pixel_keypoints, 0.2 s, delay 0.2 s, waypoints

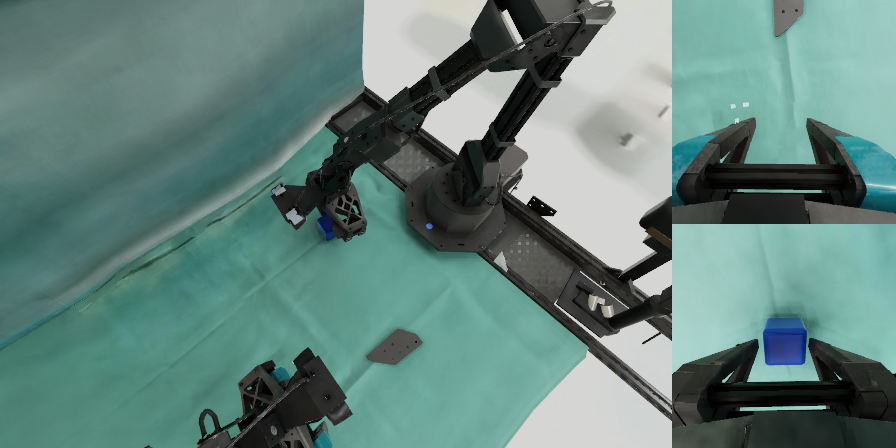R -10 2 757, -13 54 83, -52 -75 41, 56. L -41 273 547, 36 18 91, 59 72 -37, 56. Camera 689, 0 -47 -89

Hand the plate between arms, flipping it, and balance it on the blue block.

R508427429505511435484464438 L469771550518773541489706541
